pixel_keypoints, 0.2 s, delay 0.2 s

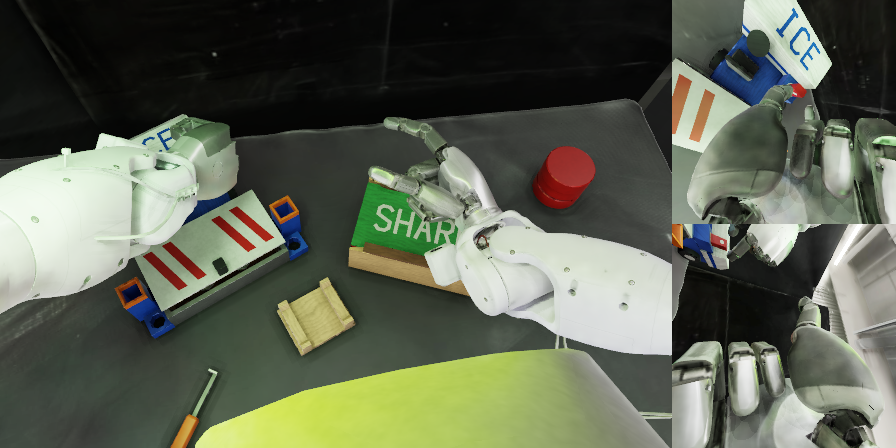R 58 -85 693, -97 -25 5, -20 64 -74, 95, tips -62 -41 198, -63 -157 198, -25 -78 96, -5 -80 91, 14 -87 81. L -201 -95 772, -41 -31 86, 83 -50 22, 36, tips -48 73 197, -47 118 197, -26 76 99, -5 79 94, 13 84 83. Camera 784, 0 -44 -90

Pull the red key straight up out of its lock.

L380430502380385501343414499
